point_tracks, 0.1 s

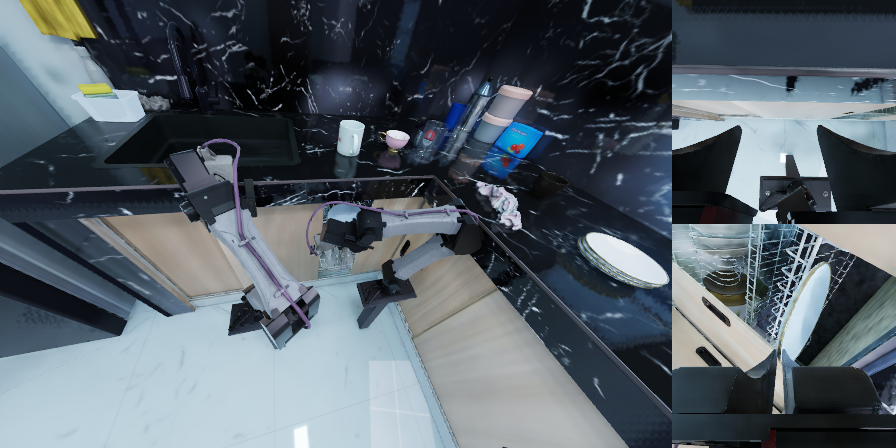R 54 9 714, -20 -17 96, -31 -92 -23, 6. L -297 -41 551, -26 -22 94, 96 -11 24, 87. Camera 335, 11 -68 -72
0: (360.5, 233.1, 0.599)
1: (351.1, 229.4, 0.717)
2: (349.1, 223.2, 0.712)
10: (222.0, 217.6, 0.438)
11: (254.3, 208.4, 0.564)
12: (214.2, 211.7, 0.538)

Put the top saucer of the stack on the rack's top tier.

0: (361.2, 230.9, 0.598)
1: (352.0, 225.0, 0.716)
2: (350.5, 220.2, 0.710)
10: (222.0, 217.6, 0.438)
11: (254.2, 208.4, 0.564)
12: (214.2, 211.6, 0.538)
